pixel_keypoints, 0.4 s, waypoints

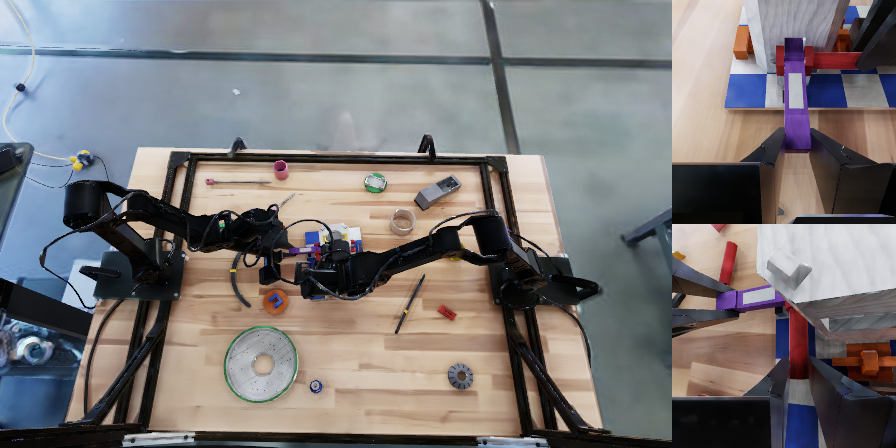R -39 118 1028, -40 -6 92, 91 8 40, 12. L -118 73 1056, 70 22 68, 10 91 -41, 16. Camera 1024, 1 -42 -91

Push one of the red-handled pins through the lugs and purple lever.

R504580501476566498494568504 L417528500456556497455528503
